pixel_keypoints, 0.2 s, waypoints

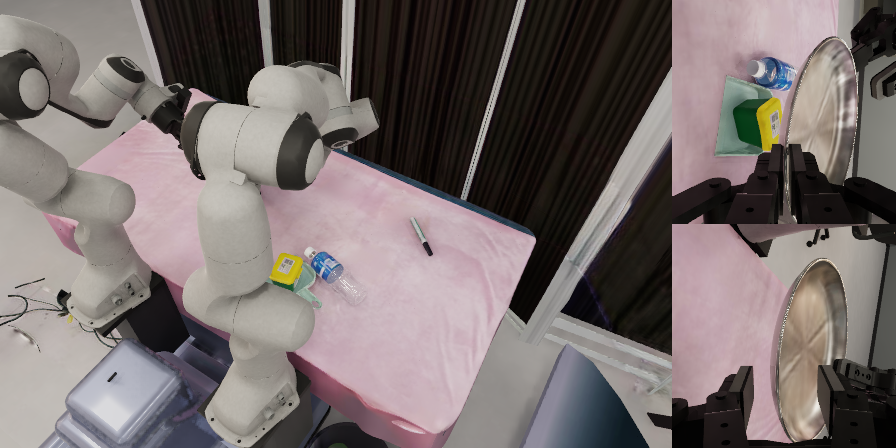R -199 -158 1300, -88 31 37, -48 -59 -65, 36. L -339 -186 1329, 73 68 9, 43 -36 -83, 4. Camera 1160, 0 -65 -76

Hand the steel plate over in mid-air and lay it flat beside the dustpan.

R461386501423415495419407513 L337347500372392502370396498
